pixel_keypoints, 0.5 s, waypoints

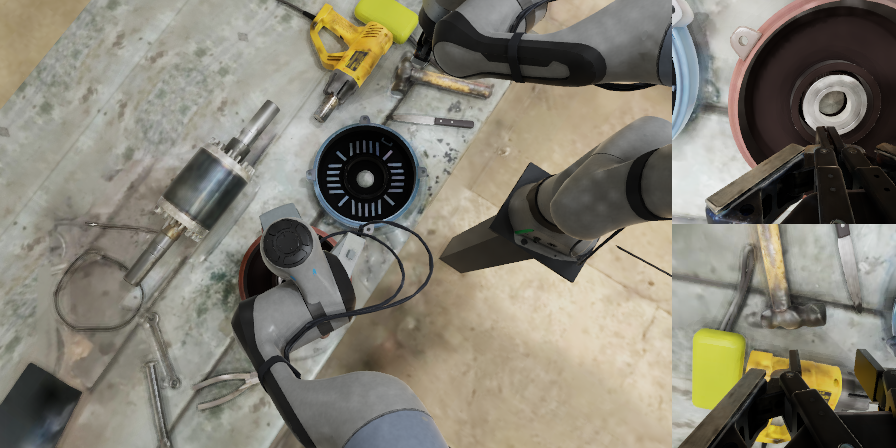R 178 -359 994, -7 11 99, -39 91 -13, 47. L -72 84 991, -2 17 98, -38 91 -17, 4. Camera 1130, 0 -15 -99

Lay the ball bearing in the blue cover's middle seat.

R599211532592238528582275528 L452577539456587535459575534
